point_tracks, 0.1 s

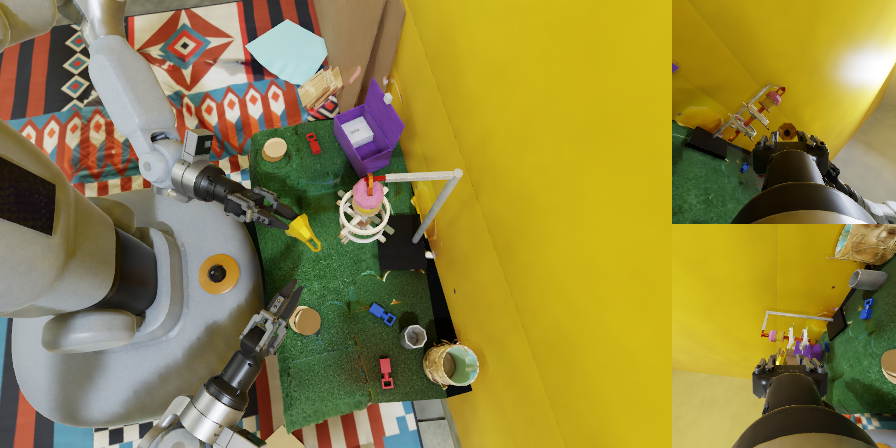R -66 105 620, 53 -81 27, 11 38 92, 46. L -77 -3 649, 86 39 -34, -46 26 -85, 44. Camera 848, 0 -35 -94
0: (252.2, 354.8, 0.587)
1: (290.9, 283.8, 0.589)
2: (299.4, 293.0, 0.650)
10: (237.1, 196.6, 0.689)
11: (280.3, 227.5, 0.622)
12: (301.1, 217.8, 0.676)

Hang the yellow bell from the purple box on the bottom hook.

0: (241.1, 344.6, 0.596)
1: (285.5, 279.3, 0.594)
2: (290.1, 285.1, 0.657)
10: (244.6, 213.3, 0.695)
11: (286.8, 243.0, 0.623)
12: (306.6, 233.4, 0.670)
